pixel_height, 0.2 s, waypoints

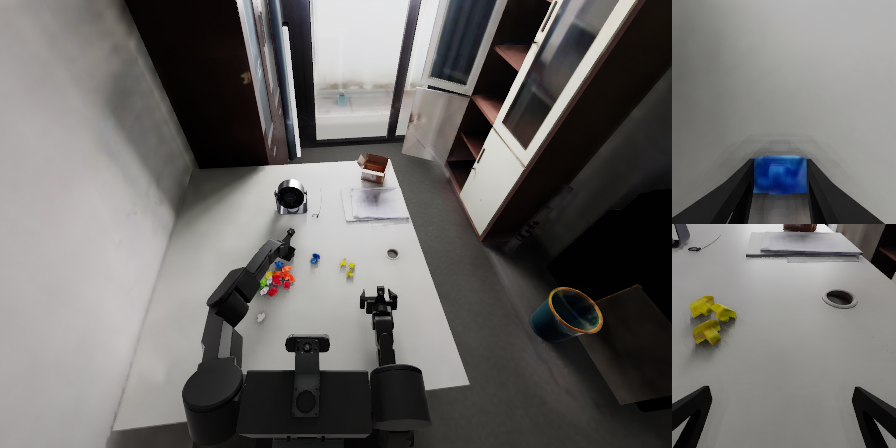R 178 1097 537, -1 36 93, 100 -2 2, 99. L -209 1140 751, 21 89 40, 89 0 -46, 36. Camera 1158, 1 77 63, 100 -1 0

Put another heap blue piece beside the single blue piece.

L289252025500500500493
